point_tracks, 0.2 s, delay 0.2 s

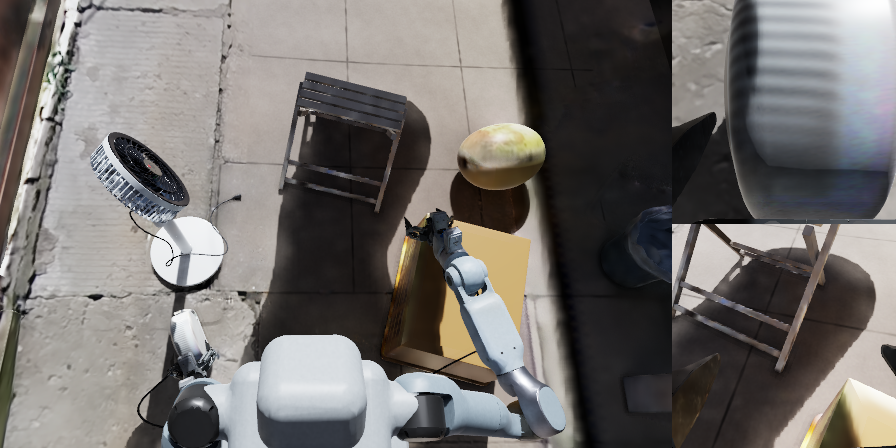R 254 -33 1479, -26 -55 79, 96 -26 13, 101. L -456 383 1532, -35 -48 80, 91 -39 17, 100. Camera 1749, 5 -34 -94
0: (437.1, 235.8, 1.384)
1: (401.4, 218.2, 1.471)
2: (439.0, 208.0, 1.487)
10: (194.4, 374.6, 1.436)
11: (208.2, 338.5, 1.542)
12: (171.3, 355.0, 1.522)

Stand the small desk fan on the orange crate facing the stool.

10: (194.4, 374.4, 1.437)
11: (198.1, 342.5, 1.538)
12: (180.9, 350.2, 1.528)
